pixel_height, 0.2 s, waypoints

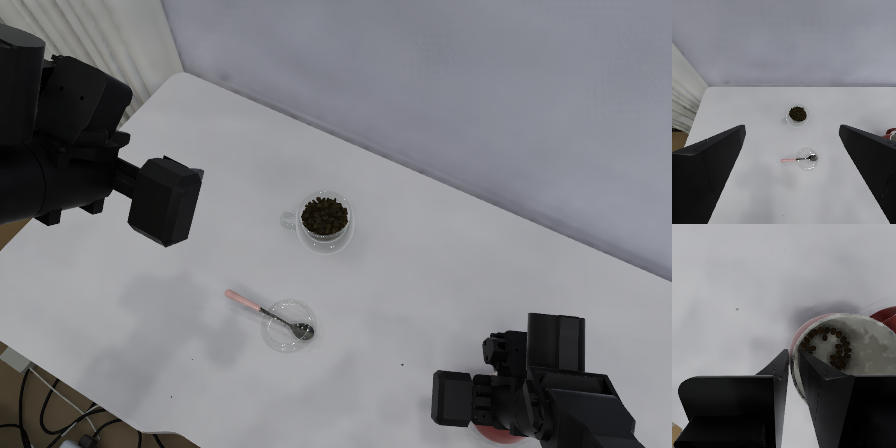R 198 740 165, -15 94 32, 98 17 -5, 9. L -170 408 310, 38 66 64, 87 -2 -50, 86. Camera 823, 0 86 51, 100 0 0

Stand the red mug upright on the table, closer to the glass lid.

R485396090500500500491 L155158415500500500500
